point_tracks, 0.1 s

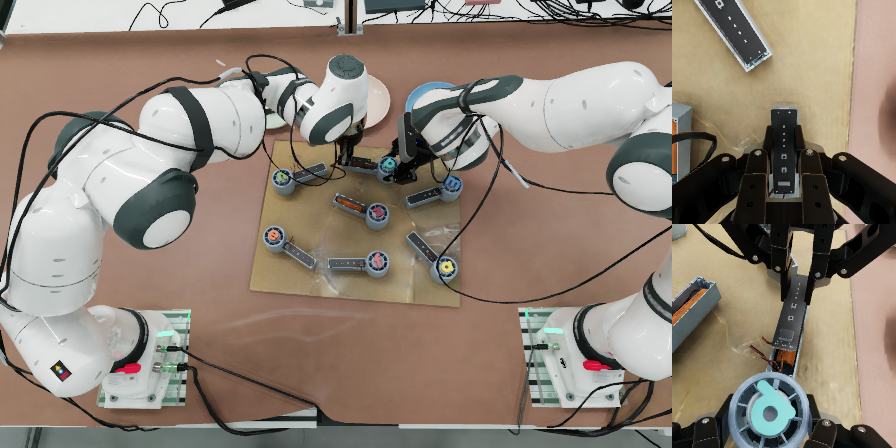R 141 -153 1111, -60 27 76, 0 -94 33, 60. L 32 -181 1097, 3 34 94, 20 -92 33, 20. Camera 1037, -3 -34 -94
0: (419.4, 151.2, 1.021)
1: (387.4, 181.9, 1.098)
2: (386.1, 156.1, 1.125)
10: (347.9, 133.7, 0.984)
11: (349.2, 151.6, 1.103)
12: (346.5, 164.3, 1.090)

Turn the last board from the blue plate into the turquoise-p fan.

0: (419.0, 152.6, 1.025)
1: (387.0, 176.8, 1.109)
2: (386.3, 163.9, 1.122)
10: (351.3, 134.8, 0.985)
11: (351.6, 155.7, 1.101)
12: (350.2, 162.1, 1.095)
